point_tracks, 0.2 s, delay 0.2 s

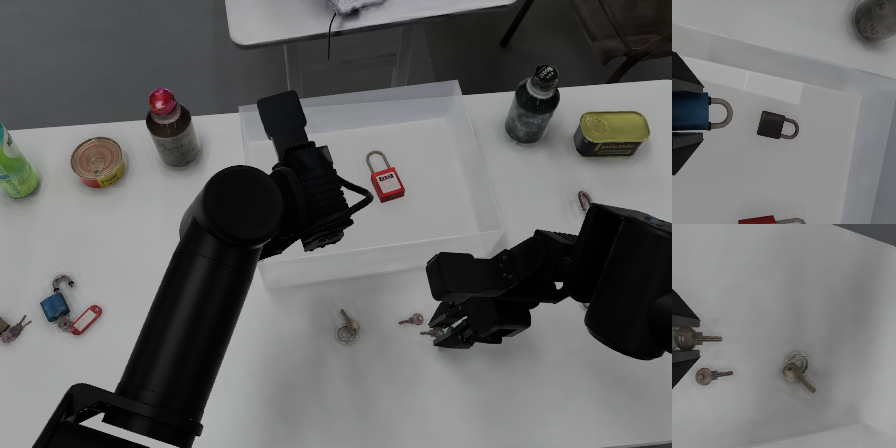R 142 138 864, -47 48 74, -16 -87 47, 18. L -43 0 880, -10 16 98, 95 -29 14, 30. Camera 870, 0 -48 -88
0: (506.8, 293.1, 0.775)
1: (448.9, 344.8, 0.855)
2: (442.0, 317.4, 0.872)
10: (308.3, 207.4, 0.762)
11: (321.2, 218.4, 0.883)
12: (284.9, 229.4, 0.876)

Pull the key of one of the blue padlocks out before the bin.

0: (506.3, 297.2, 0.780)
1: (448.3, 343.2, 0.863)
2: (444.2, 326.6, 0.874)
10: (305.6, 218.9, 0.827)
11: (313.4, 230.3, 0.947)
12: (287.7, 238.4, 0.942)
